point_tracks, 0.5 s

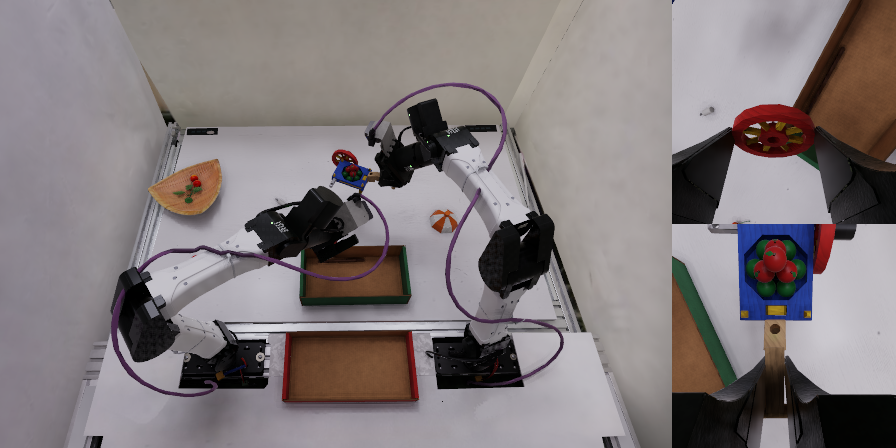R 115 -112 930, -66 13 74, 38 -79 48, 14. L -20 17 882, 43 -11 90, 46 88 -11, 71. Camera 937, -1 -51 -86
0: (421.7, 167.7, 0.841)
1: (379.8, 184.2, 0.922)
2: (384.2, 174.3, 0.938)
10: (301.6, 238.9, 0.774)
11: (336.3, 248.3, 0.877)
12: (318.7, 214.4, 0.886)

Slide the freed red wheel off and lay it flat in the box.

0: (421.7, 167.7, 0.841)
1: (380.7, 182.2, 0.925)
2: (383.3, 176.3, 0.935)
10: (316.9, 239.1, 0.804)
11: (324.8, 273.6, 0.895)
12: (324.0, 242.7, 0.929)
